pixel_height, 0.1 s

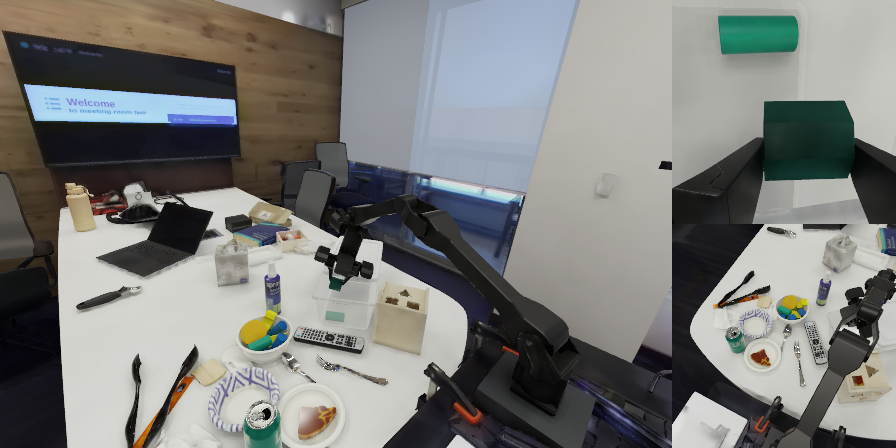R 23 485 809, -25 96 11, -95 -27 14, 37. Camera 612, 1 34 94, 100 -4 0

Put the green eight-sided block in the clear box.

R338279128500500499494
